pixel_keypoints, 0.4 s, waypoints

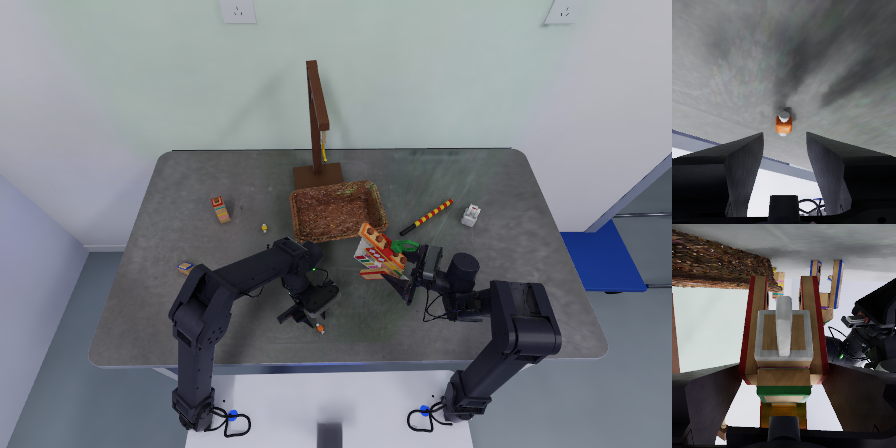R 138 107 924, -92 -29 24, -38 80 -47, 63. L -51 257 932, 32 81 48, 79 -51 34, 33. Camera 955, 1 -56 -83

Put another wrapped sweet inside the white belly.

R597583500555551490549571511 L467604510492642511474663507
